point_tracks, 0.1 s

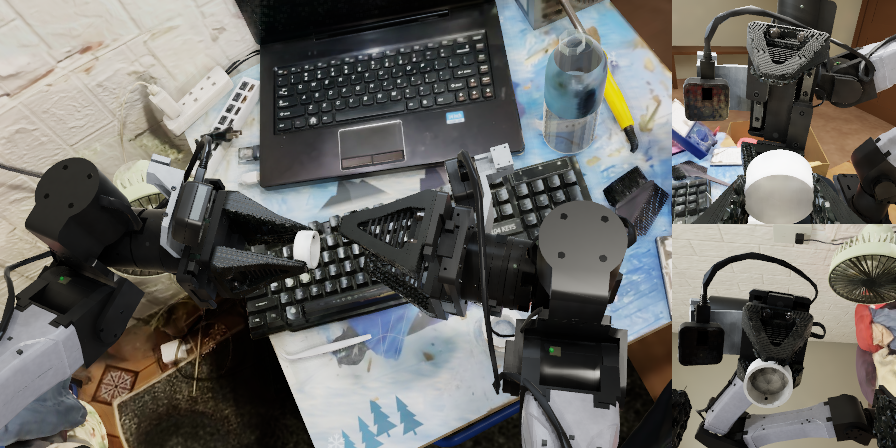R 26 20 627, -93 -17 31, 23 37 90, 93. L -33 22 633, 97 5 -25, -16 88 -45, 31. Camera 1434, -22 -40 -89
0: (507.3, 273.1, 0.589)
1: (352.2, 222.1, 0.576)
2: (378.4, 268.0, 0.678)
10: (171.6, 241.4, 0.663)
11: (292.0, 276.0, 0.621)
12: (303.0, 223.8, 0.644)

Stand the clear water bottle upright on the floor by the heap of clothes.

0: (522.4, 264.2, 0.601)
1: (373.8, 202.5, 0.595)
2: (407.0, 232.4, 0.700)
10: (170.8, 240.5, 0.655)
11: (296.1, 263.5, 0.619)
12: (304.6, 232.4, 0.643)
